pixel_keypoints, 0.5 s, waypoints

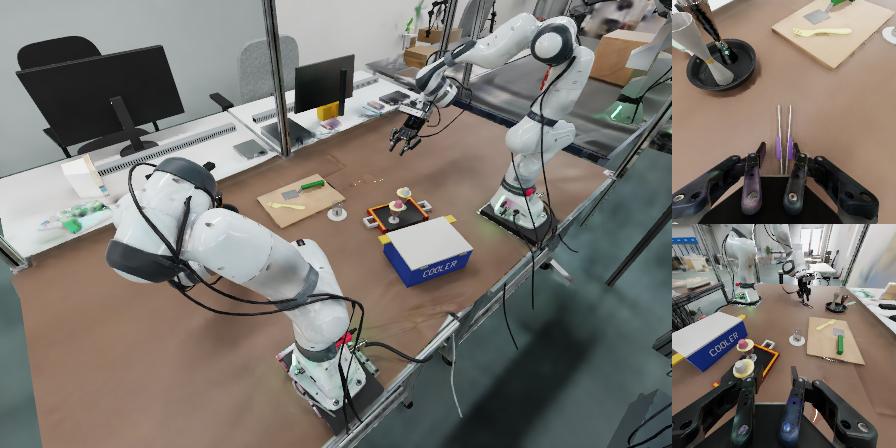R 257 -311 1392, -54 84 -5, -76 -46 47, 45. L -380 118 1209, 4 33 94, 99 12 -8, 44. Camera 964, 0 -72 -70

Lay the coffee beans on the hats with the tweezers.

R574357500567397498552387502 L387553502411546506392543507
